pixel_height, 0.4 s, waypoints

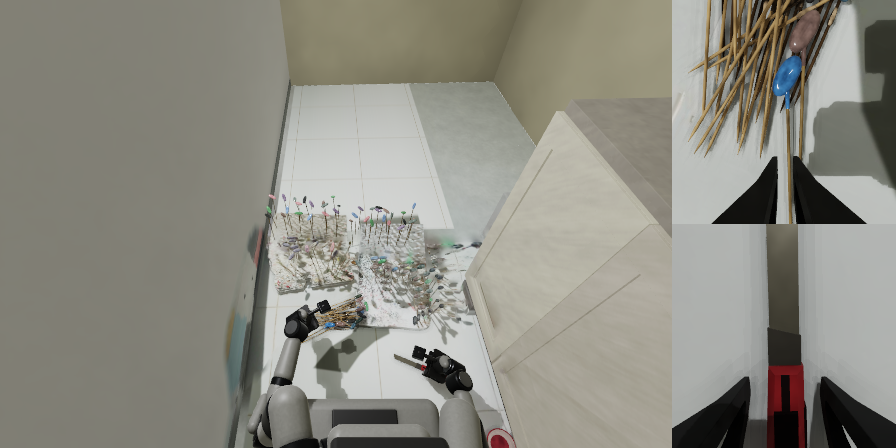R 325 1311 364, -32 94 14, 41 0 91, 45. L -106 1243 513, 33 93 17, 45 1 -90, 10. Camera 1329, -1 77 64, 100 2 0

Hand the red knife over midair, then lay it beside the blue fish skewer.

R427369018500501499501 L314325086500500500499
